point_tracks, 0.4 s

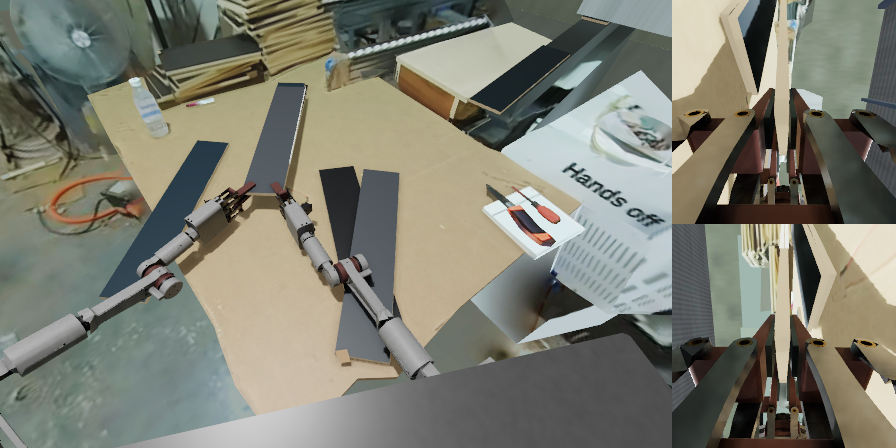R -163 -95 880, -49 -67 56, 0 64 76, 10. L -237 -97 881, 57 -63 53, 0 -64 -76, 10. Base. Head -12 52. Camera 696, 0 -62 -78
0: (294.6, 218.1, 0.812)
1: (275.8, 185.4, 0.868)
2: (277.3, 193.3, 0.891)
10: (216.5, 215.5, 0.817)
11: (248.9, 184.8, 0.869)
12: (251.1, 192.7, 0.892)
base: (0.000, 0.000, 0.000)
head: (-0.210, 0.907)

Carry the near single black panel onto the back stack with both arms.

0: (292.9, 216.1, 0.819)
1: (274.6, 185.5, 0.880)
2: (275.7, 190.8, 0.895)
10: (215.4, 213.0, 0.824)
11: (248.0, 184.2, 0.881)
12: (249.5, 189.5, 0.896)
base: (0.000, 0.000, 0.001)
head: (-0.207, 0.905)
